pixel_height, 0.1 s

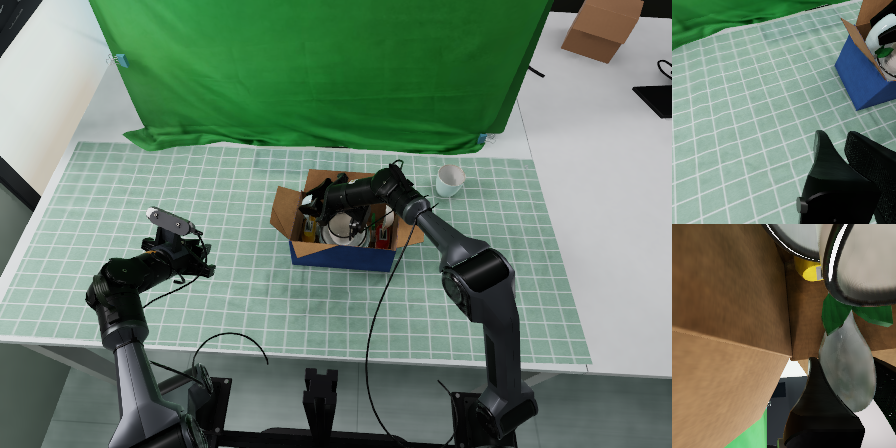R -40 800 543, -77 60 24, -35 -6 -94, 38. L -251 734 389, 28 70 66, 92 1 -40, 20. Camera 938, 2 85 52, 100 -3 0

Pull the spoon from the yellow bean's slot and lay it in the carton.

R309198160500499500494 L200247204500500500501
